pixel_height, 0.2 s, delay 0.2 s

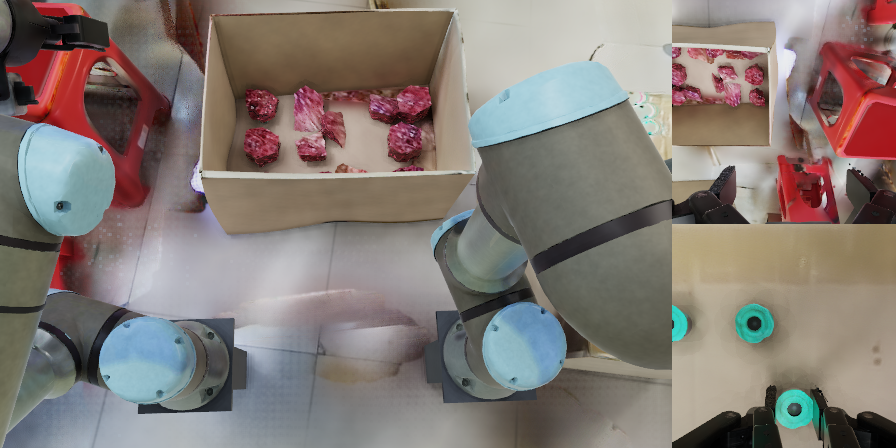R 524 952 286, 1 100 0, -10 0 -100, 30. L -332 563 404, -1 88 48, -100 1 -4, 87. Camera 1377, 0 96 29, 100 0 0

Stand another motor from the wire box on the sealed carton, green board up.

R617229422500500500470 L063043814500500500501
